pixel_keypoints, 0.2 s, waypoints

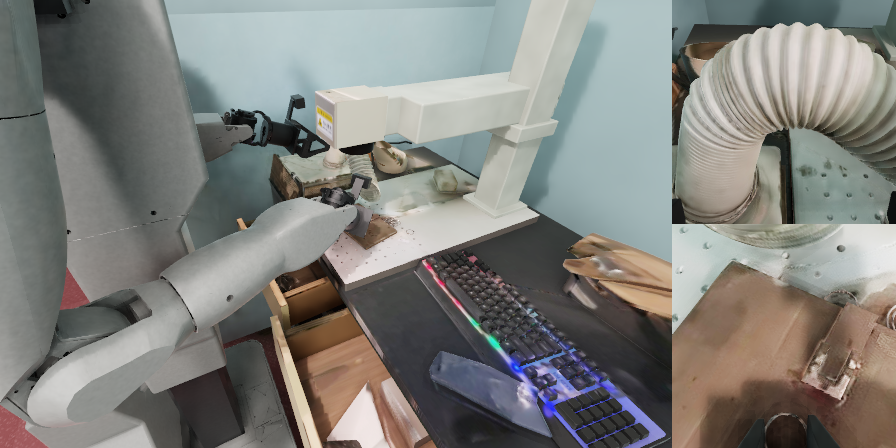R 50 -5 837, 25 12 96, 90 33 -27, 19. L -47 -224 898, 86 5 51, 42 51 -75, 89. Camera 508, 0 -81 -59

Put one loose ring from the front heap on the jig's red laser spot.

R509486499514492498525499500
